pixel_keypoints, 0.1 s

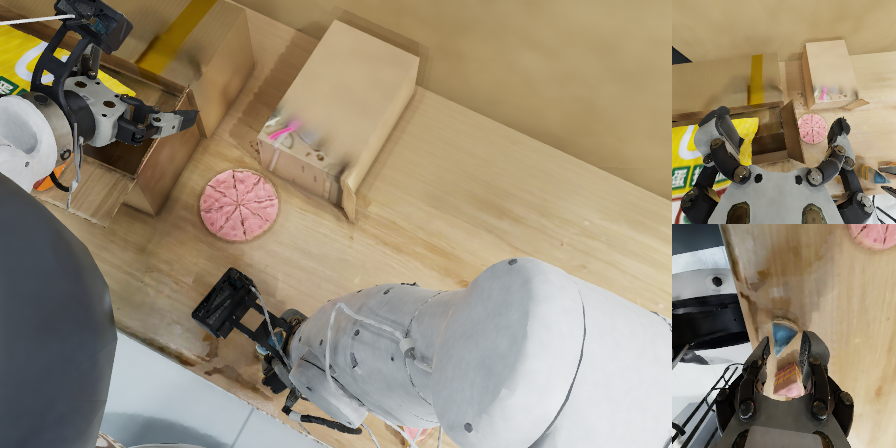R -63 147 924, -34 11 93, 58 -75 30, 41. L -207 -154 869, 48 -42 77, 82 54 -22, 120. Camera 965, 0 -37 -93

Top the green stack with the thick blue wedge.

R482690472435712476464654475
